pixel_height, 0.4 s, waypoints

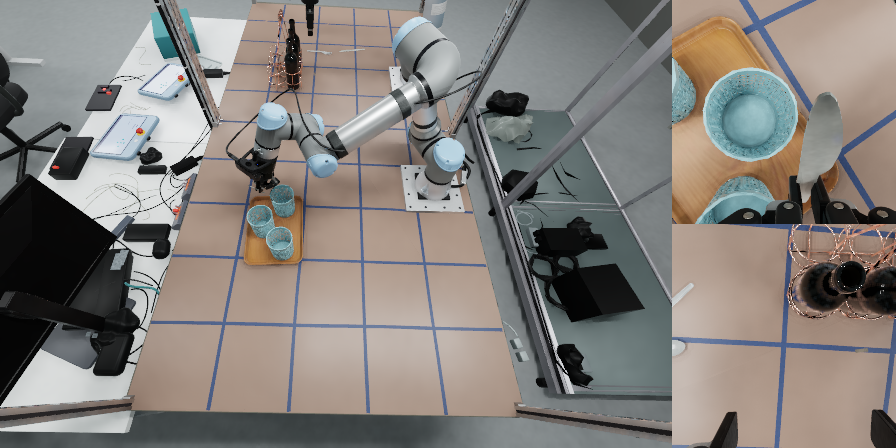R -88 701 1383, -3 100 4, -5 -4 100, 88. L -238 836 606, -28 95 -11, -82 -18 54, 12. Camera 1026, 4 87 49, 100 -4 0

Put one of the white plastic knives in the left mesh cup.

L271233189489527482489
